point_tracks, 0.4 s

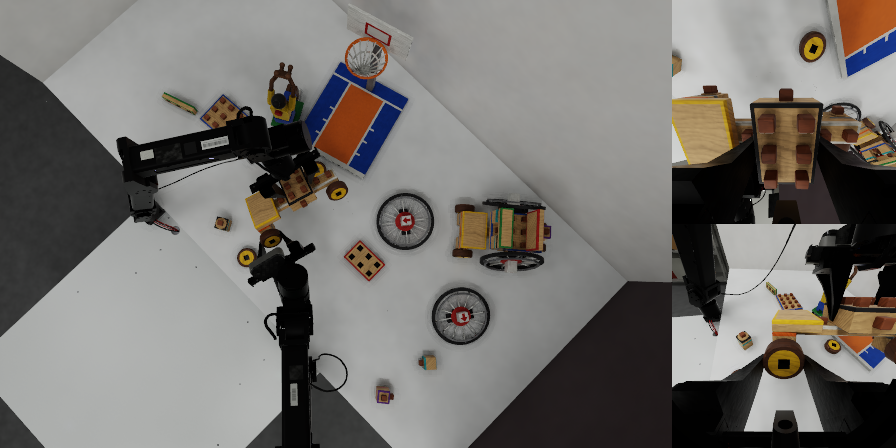R -152 39 1076, -37 -71 59, 87 -49 -4, 51. L -92 -85 1065, 28 42 87, 88 -48 -5, 63. Camera 1233, 0 -11 -99
0: (287.8, 280.1, 1.005)
1: (259.3, 247.7, 1.078)
2: (285.1, 233.0, 1.075)
10: (277.0, 160.7, 0.961)
11: (312.4, 179.6, 1.063)
12: (281.6, 196.5, 1.067)

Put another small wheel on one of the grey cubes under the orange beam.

0: (288.5, 282.0, 1.002)
1: (267.4, 245.2, 1.074)
2: (278.3, 239.1, 1.073)
10: (276.7, 160.9, 0.963)
11: (304.6, 185.2, 1.064)
12: (288.9, 193.9, 1.066)
